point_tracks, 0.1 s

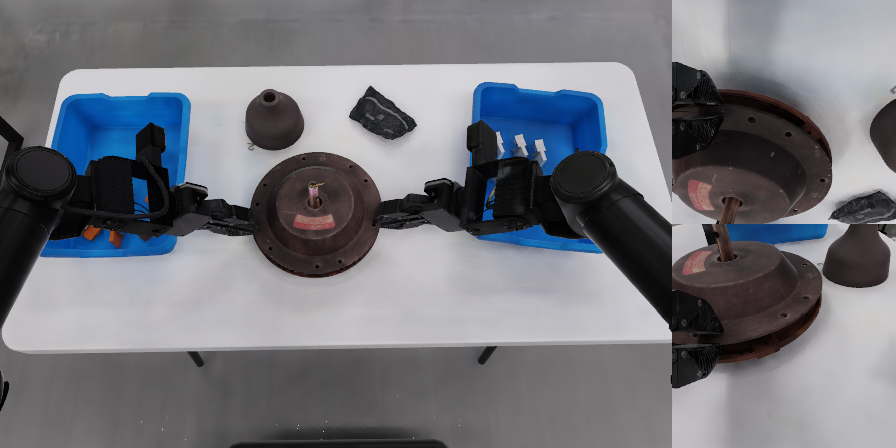R 80 -11 867, -69 13 72, 70 39 60, 9. L -148 1 867, 63 17 76, 75 -39 -53, 9. Camera 864, 0 -38 -93
0: (440.6, 207.0, 0.781)
1: (376.9, 214.1, 0.859)
2: (387.9, 220.9, 0.876)
10: (190.8, 211.8, 0.776)
11: (255.6, 221.3, 0.860)
12: (244.3, 227.9, 0.875)

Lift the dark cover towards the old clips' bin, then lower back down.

0: (432.8, 209.9, 0.786)
1: (371.0, 218.7, 0.864)
2: (378.4, 223.2, 0.876)
10: (197.0, 211.4, 0.780)
11: (261.1, 220.4, 0.863)
12: (252.0, 226.0, 0.876)
